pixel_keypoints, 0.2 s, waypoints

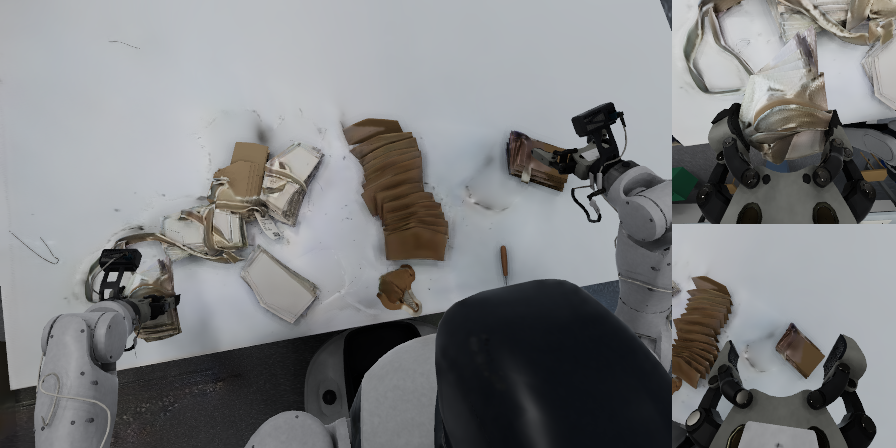R 453 -176 905, -34 -62 70, 91 -41 7, 121. L -388 158 935, -1 -8 100, 100 -3 1, 102. Camera 1072, 0 -19 -98

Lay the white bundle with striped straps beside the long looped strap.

L286667536332640531294641532
